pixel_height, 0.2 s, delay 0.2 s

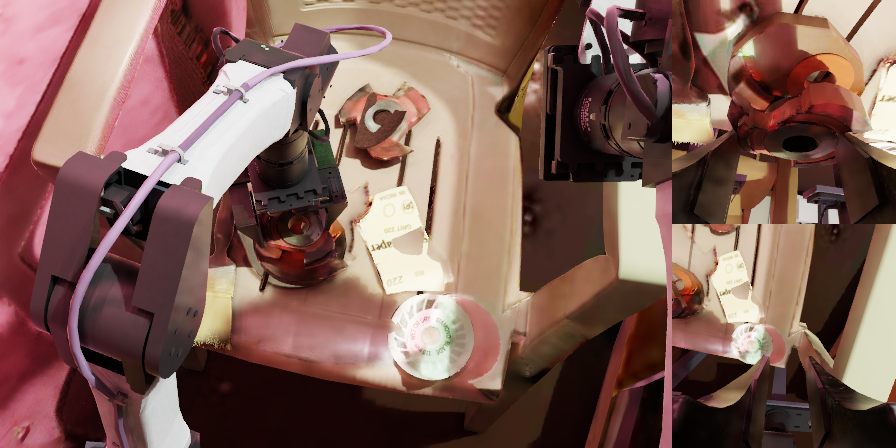R 200 506 267, -1 85 52, 100 1 2, 30. L -53 736 290, -3 100 -4, 97 4 24, 73. Camera 801, 0 93 37, 100 0 0

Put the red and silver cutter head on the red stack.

R565155294500500500501 L294226053504503497458
